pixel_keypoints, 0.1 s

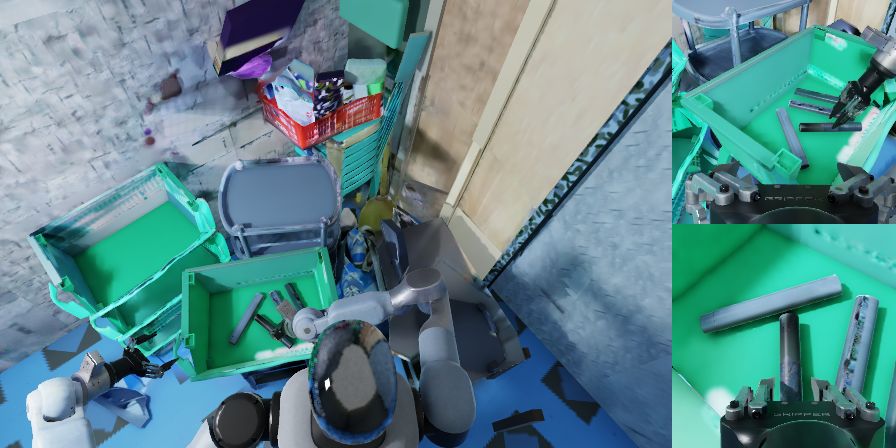R -217 374 1360, -47 29 84, 62 -57 54, 40. L -487 354 1109, 48 -13 87, 77 54 -34, 103. Camera 1430, 2 -55 -83

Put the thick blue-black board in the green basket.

R454645460434659461448637466 L294709500
